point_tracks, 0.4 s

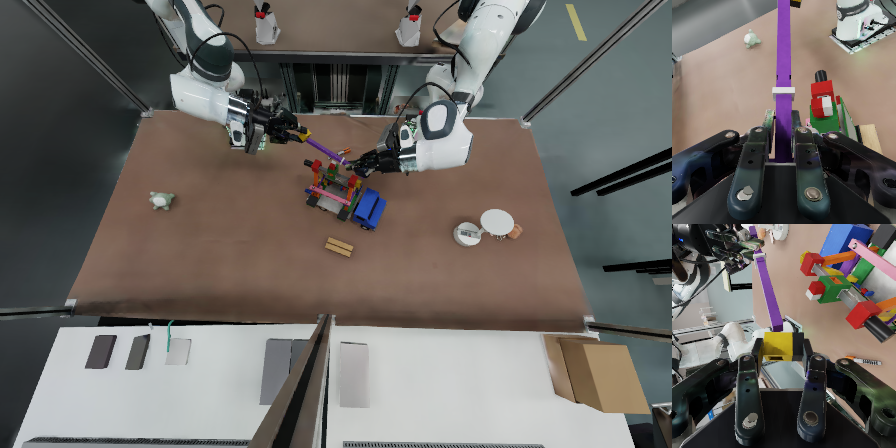R -118 -302 717, 85 10 52, -53 31 79, 40. L 50 -201 732, -85 -3 52, 37 -74 56, 14. Camera 1053, 0 -31 -95
0: (264.8, 122.4, 0.654)
1: (304.7, 128.9, 0.693)
2: (297.6, 140.3, 0.741)
10: (384.2, 161.5, 0.669)
11: (352.0, 162.9, 0.741)
12: (348.7, 168.7, 0.722)

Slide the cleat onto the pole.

0: (265.5, 132.8, 0.657)
1: (303.1, 138.0, 0.709)
2: (301.1, 142.1, 0.725)
10: (384.1, 161.4, 0.670)
11: (351.3, 164.0, 0.737)
12: (349.4, 167.4, 0.726)
